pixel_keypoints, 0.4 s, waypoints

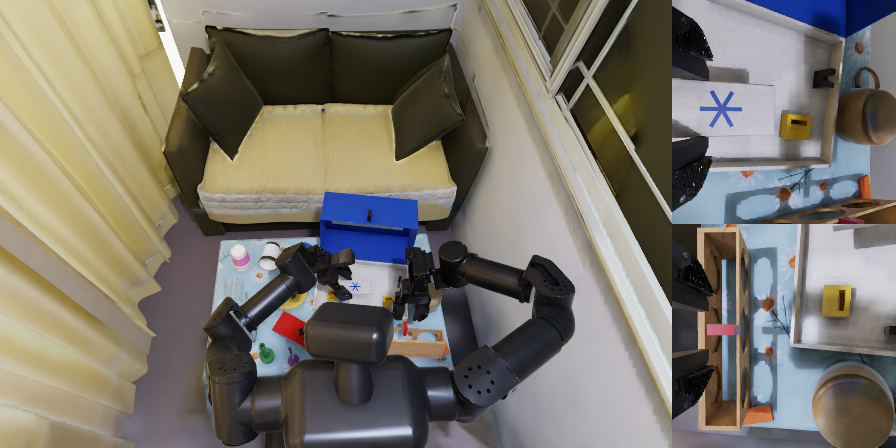R 227 296 1279, -1 72 69, 100 4 -2, 35. L 50 221 1422, 56 48 67, -1 82 -57, 52. Camera 1392, 1 -55 -84

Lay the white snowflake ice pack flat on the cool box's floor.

R577605500562639500582640500 L506575533521608537522586529
